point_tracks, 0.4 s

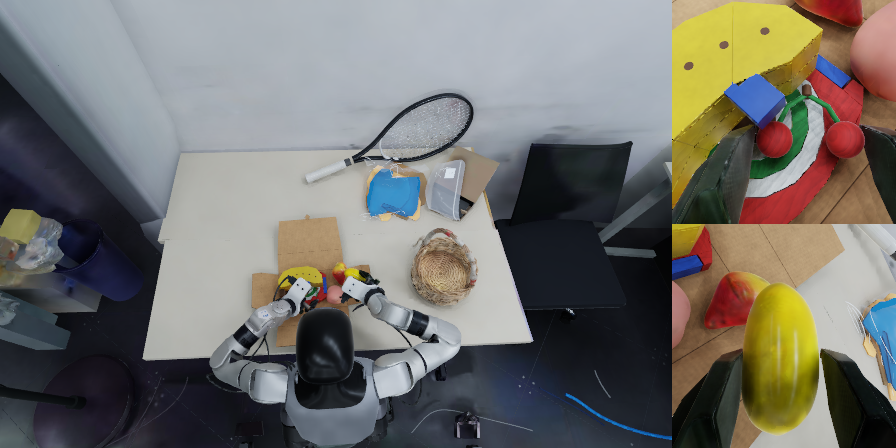R 65 167 1142, -36 -38 85, 50 -85 -16, 39. L -82 225 1186, 49 -16 86, 76 57 -33, 57. Camera 1174, -1 -50 -86
0: (374.6, 299.8, 1.039)
1: (352.3, 286.2, 1.147)
2: (362.1, 270.3, 1.137)
10: (287.6, 307.8, 1.083)
11: (319.1, 302.2, 1.173)
12: (301.5, 287.1, 1.198)

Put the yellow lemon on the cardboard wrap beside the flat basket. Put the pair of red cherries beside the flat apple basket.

0: (374.6, 299.9, 1.039)
1: (353.3, 284.5, 1.146)
2: (361.1, 272.1, 1.138)
10: (289.0, 307.5, 1.086)
11: (321.8, 303.5, 1.174)
12: (300.8, 285.5, 1.204)
